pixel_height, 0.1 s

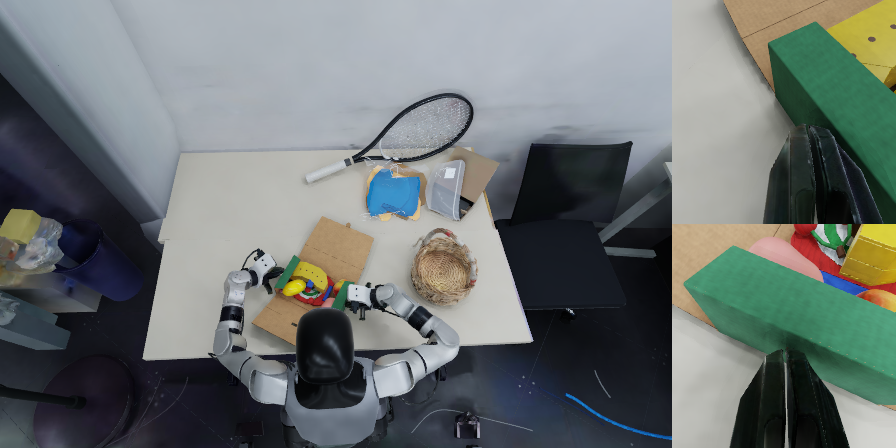R 27 1129 364, -74 67 3, 5 1 100, 0. L -186 1119 481, 69 55 47, 54 3 -84, 0. Camera 1174, -1 86 50, 100 1 0

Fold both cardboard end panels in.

R344315045501494501500 L290267049496502503500
